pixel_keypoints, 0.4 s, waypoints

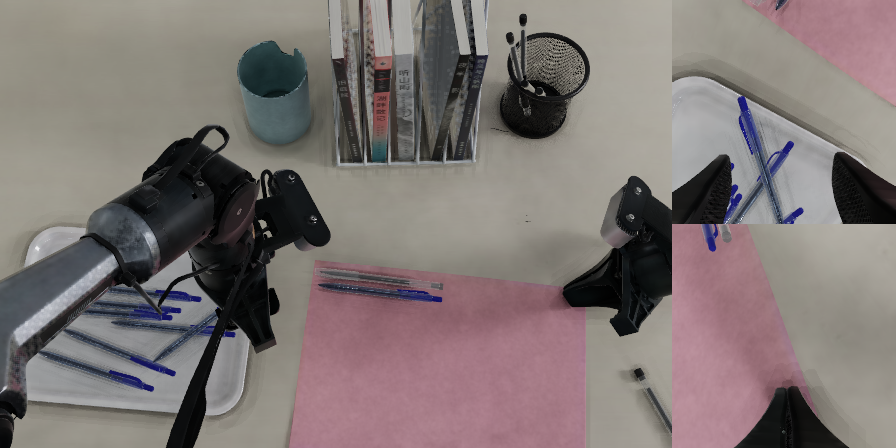R 260 73 878, -67 33 67, 43 -56 71, 0. L -95 68 808, 1 42 91, 43 82 -39, 55. Camera 853, -2 -40 -92

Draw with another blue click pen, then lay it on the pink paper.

R844555504738616504742599504 L328532466379650474331554472
